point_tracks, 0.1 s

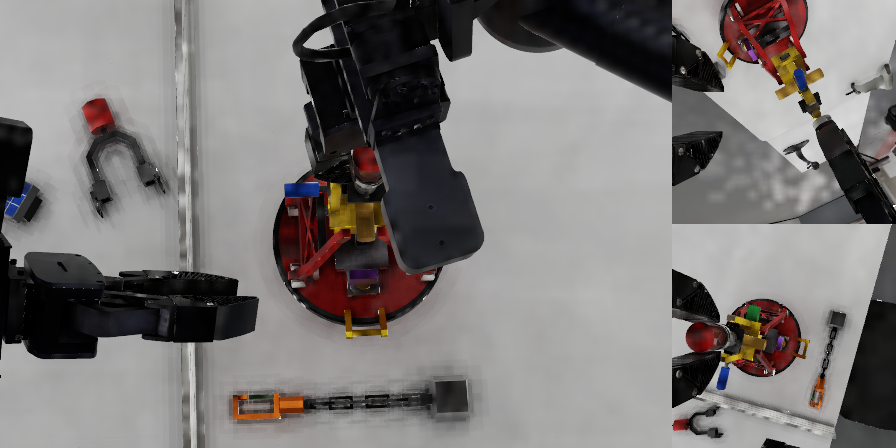R 24 -52 804, 0 25 97, -96 28 -7, 26. L -80 61 821, 89 5 45, 43 24 -87, 37. Camera 1071, 0 -25 -97
0: (374.2, 96.9, 0.688)
1: (398.0, 146.3, 0.806)
2: (339.2, 163.5, 0.803)
10: (73.3, 301.8, 0.766)
11: (244.4, 315.8, 0.796)
12: (218.7, 293.0, 0.845)

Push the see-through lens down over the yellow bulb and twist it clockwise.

0: (372.9, 102.7, 0.695)
1: (380.2, 156.1, 0.812)
2: (354.8, 163.5, 0.811)
10: (73.3, 301.7, 0.766)
11: (244.7, 316.0, 0.796)
12: (218.5, 292.7, 0.846)
